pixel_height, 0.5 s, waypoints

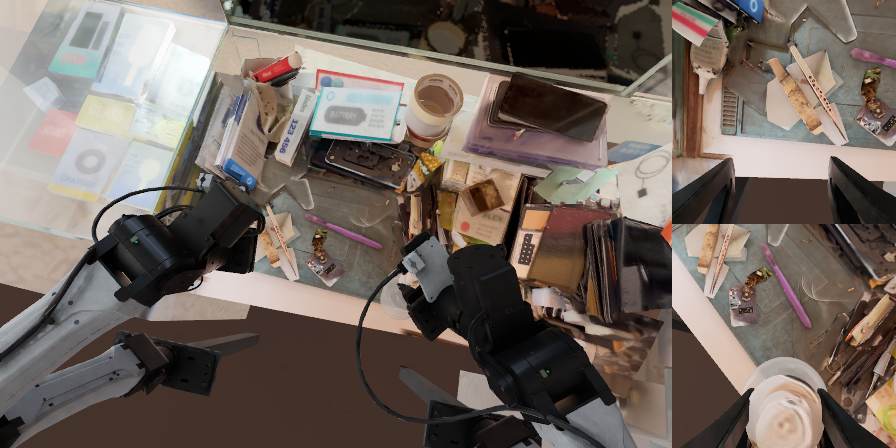R 121 585 54, -37 84 40, 78 4 62, 37. L -172 606 123, 3 95 30, 99 2 -14, 60. Camera 776, 0 97 25, 100 0 0

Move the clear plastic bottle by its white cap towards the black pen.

R410270204509500504488 L233242170500500500501
